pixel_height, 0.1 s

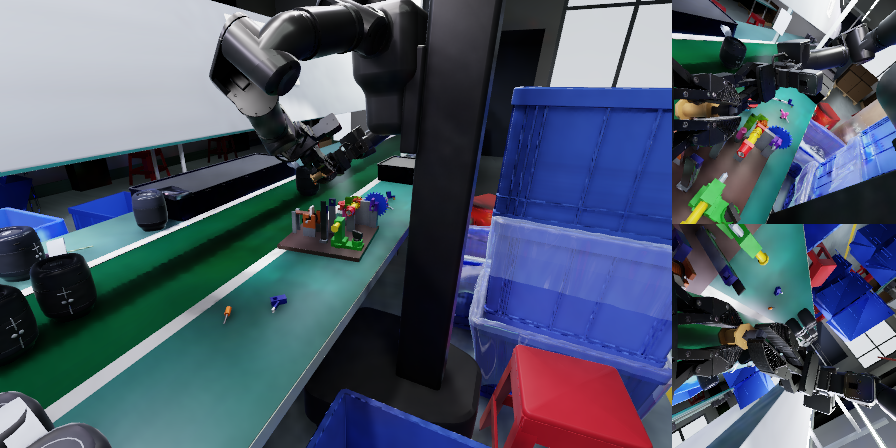R -57 291 1128, -51 16 -85, -56 -81 18, 22. L -21 260 1113, 43 52 74, 40 63 -67, 16. Camera 533, 0 38 92, 100 0 0

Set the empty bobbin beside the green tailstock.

R319176243500500500499 L328169270500500500484
